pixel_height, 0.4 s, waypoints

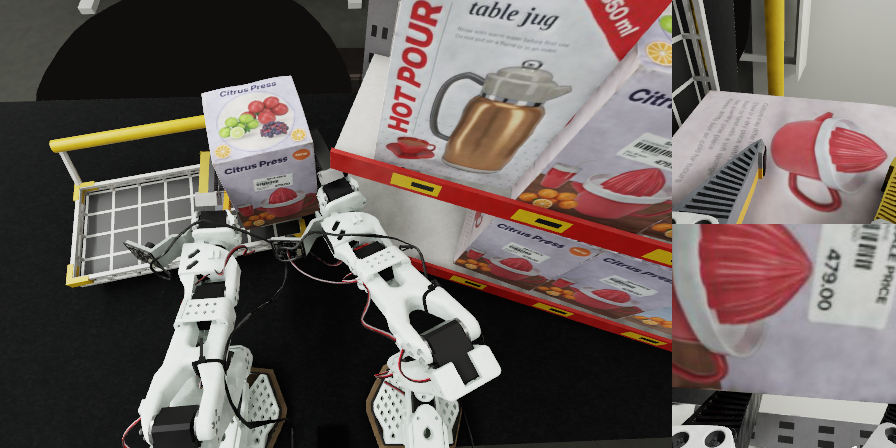R -26 408 281, -43 14 89, -6 -99 13, 58. L -145 412 249, -8 15 99, 1 -99 15, 58. Camera 563, 0 91 42, 100 0 0

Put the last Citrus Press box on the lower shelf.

R307159163500500500501 L231178159500500500501
